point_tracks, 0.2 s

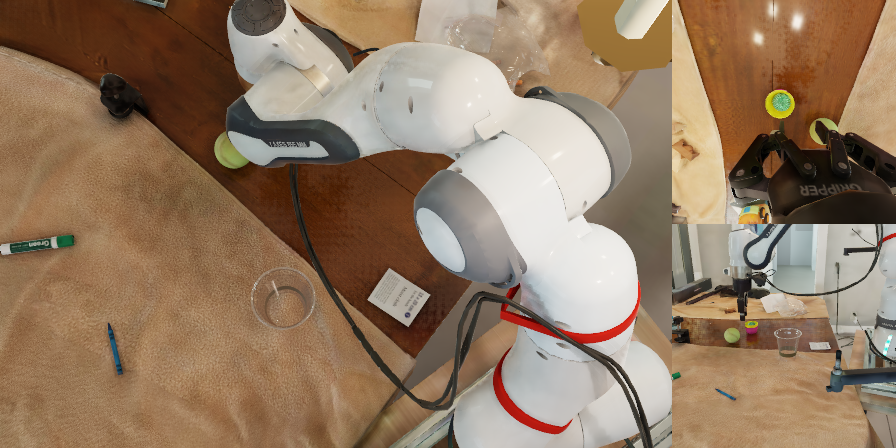R -94 -170 1406, 0 26 97, -57 79 -21, 59. Camera 1393, 0 -28 -96
0: (271.0, 86.4, 1.290)
1: (291.2, 98.3, 1.414)
2: (262.2, 136.5, 1.397)

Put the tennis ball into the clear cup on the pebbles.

0: (224.6, 101.5, 1.279)
1: (254.6, 108.0, 1.406)
2: (213.4, 158.5, 1.383)
